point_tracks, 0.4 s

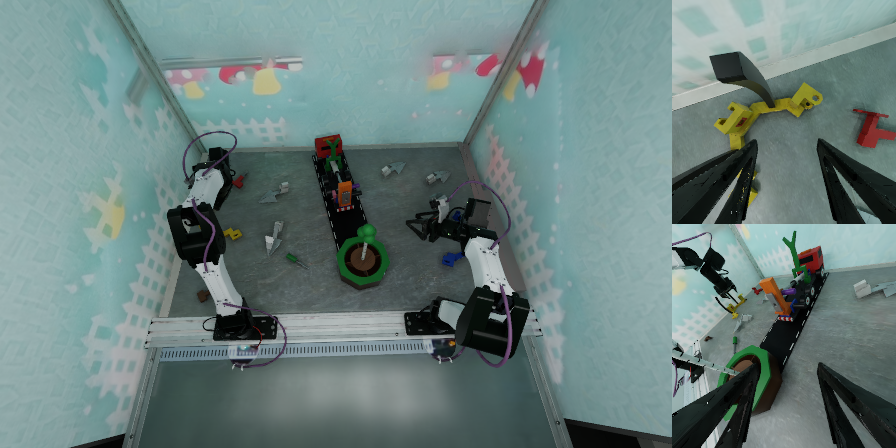R 248 -13 897, -74 -25 63, 67 -36 64, 60. L -443 -86 1031, -50 29 82, 28 -84 46, 60. Camera 953, -1 -48 -88
0: (452.1, 230.0, 0.821)
1: (408.0, 224.6, 0.871)
2: (420.5, 215.6, 0.922)
10: (219.4, 187.3, 0.933)
11: (219.3, 191.7, 1.049)
12: (208.8, 209.2, 1.013)

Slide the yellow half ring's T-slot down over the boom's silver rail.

0: (452.1, 233.4, 0.826)
1: (408.2, 226.7, 0.873)
2: (420.8, 214.1, 0.917)
10: (215.2, 188.8, 0.927)
11: (209.8, 192.1, 1.035)
12: (200.9, 210.6, 0.998)
